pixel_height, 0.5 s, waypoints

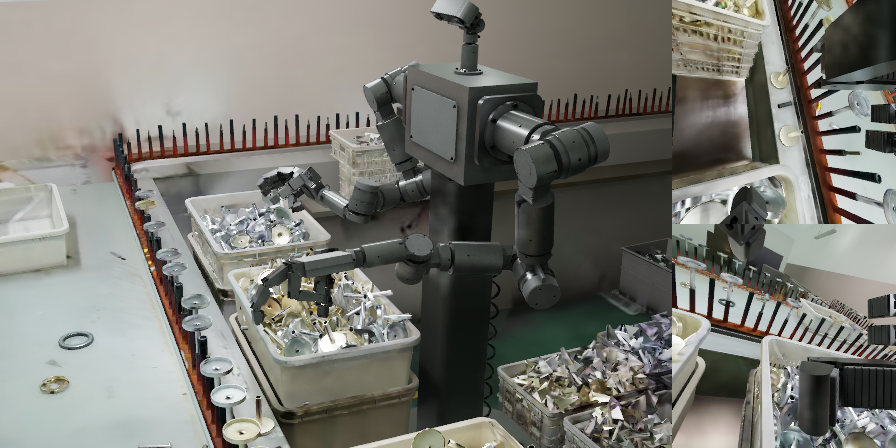R -176 718 2179, -88 35 -33, 24 -28 -93, 124, tips -60 -28 152, -103 -170 146, -79 -190 142, -6 -90 64. L -72 750 1503, -4 100 -7, -73 -8 -68, 128, tips -62 47 147, -94 191 126, -73 218 120, -11 105 32. Camera 986, 0 34 94, 100 0 0

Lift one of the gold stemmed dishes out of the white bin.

R275199266 L322305236540468487501t500500500i500500500m500500500r500500500
